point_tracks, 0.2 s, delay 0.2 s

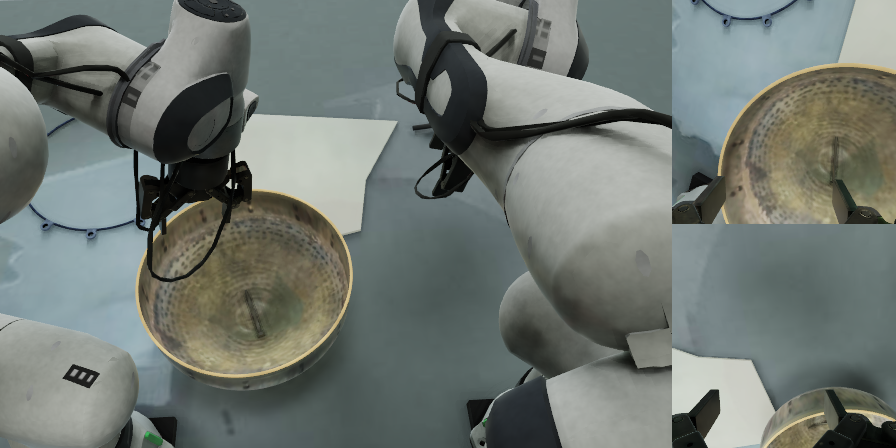R 148 -78 858, -19 56 81, -4 82 -57, 86. L -203 0 844, -22 61 76, 89 -18 41, 87. Camera 923, 1 -57 -82
0: (467.5, 112.8, 0.761)
1: (434.8, 144.1, 0.888)
2: (439.4, 199.8, 0.827)
10: (198.3, 166.8, 0.753)
11: (230.9, 217.5, 0.866)
12: (157.0, 231.1, 0.822)

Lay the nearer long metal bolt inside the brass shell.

0: (467.6, 113.0, 0.761)
1: (434.9, 144.2, 0.888)
2: (439.5, 200.1, 0.827)
10: (194.7, 161.9, 0.756)
11: (228.9, 214.5, 0.867)
12: (154.4, 226.6, 0.825)
